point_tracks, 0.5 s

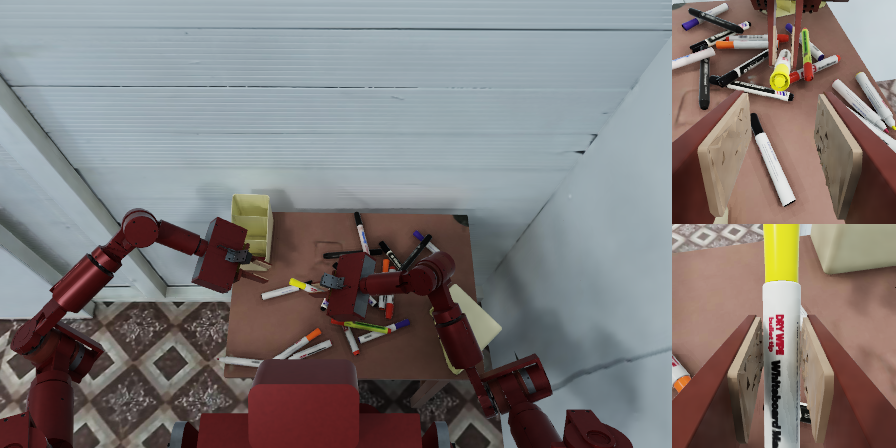R -43 151 1239, -74 15 65, 21 -88 43, 16. L -161 106 1192, 81 38 44, -18 88 -44, 28. Camera 1282, 1 -44 -90
0: (357.5, 286.4, 1.161)
1: (315.4, 297.3, 1.231)
2: (318.9, 282.9, 1.247)
10: (213.3, 252.6, 1.140)
11: (260.4, 282.3, 1.182)
12: (265.6, 262.4, 1.203)

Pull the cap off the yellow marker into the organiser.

0: (352.5, 285.6, 1.163)
1: (309.4, 293.3, 1.231)
2: (311.2, 285.2, 1.240)
10: (213.3, 252.6, 1.140)
11: (260.3, 282.5, 1.182)
12: (265.6, 262.2, 1.203)
